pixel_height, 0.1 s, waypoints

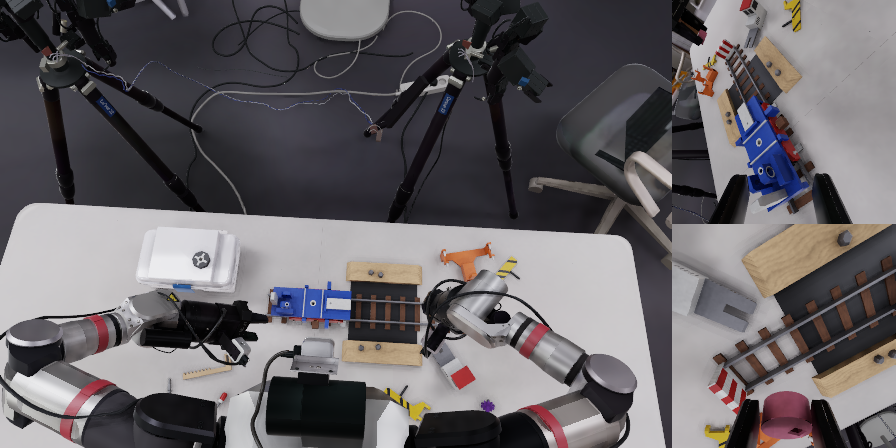R 246 1214 247, -11 99 11, -83 -15 53, 34. L -195 1183 207, 77 64 2, -48 61 -63, 43. Camera 1358, -1 93 37, 100 1 0

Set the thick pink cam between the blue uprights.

R404312145500478518466 L275328163440461476501
